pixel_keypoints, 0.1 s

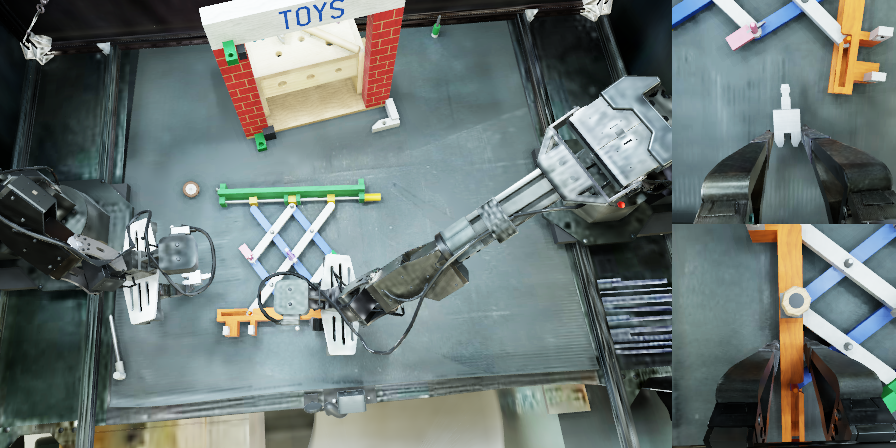R -38 150 790, -49 29 82, -3 -95 31, 19. L -249 91 771, 41 23 89, 18 93 -32, 22. Camera 818, -1 -32 -95

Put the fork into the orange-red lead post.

R514615500478646501478617499 L293601487352628489352600485
